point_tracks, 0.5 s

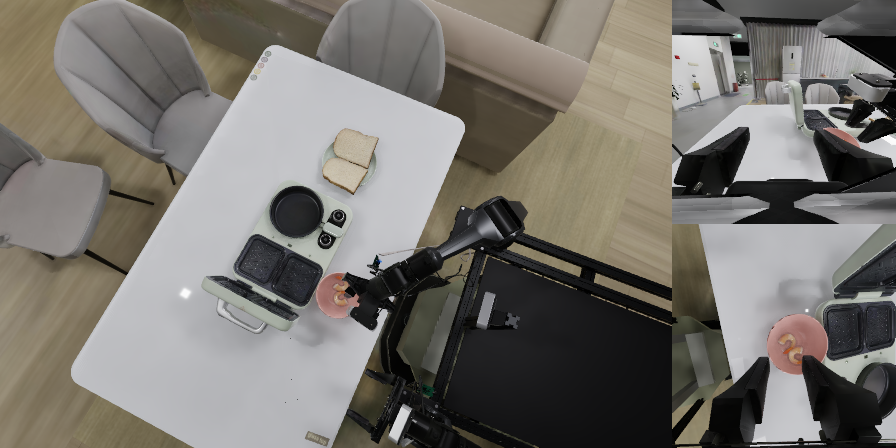R 57 201 1047, -36 36 86, -81 -58 -10, 38. L 60 405 935, -88 -44 15, 47 -84 27, 83. Camera 1202, 0 -27 -96
0: (377.5, 289.0, 0.944)
1: (365.8, 304.9, 1.050)
2: (348.5, 292.9, 1.044)
10: (406.9, 419.4, 0.916)
11: (370.9, 372.9, 0.949)
12: (351.3, 414.2, 0.921)

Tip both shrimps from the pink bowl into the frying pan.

0: (379.8, 292.6, 0.946)
1: (371.0, 307.1, 1.054)
2: (352.7, 296.5, 1.049)
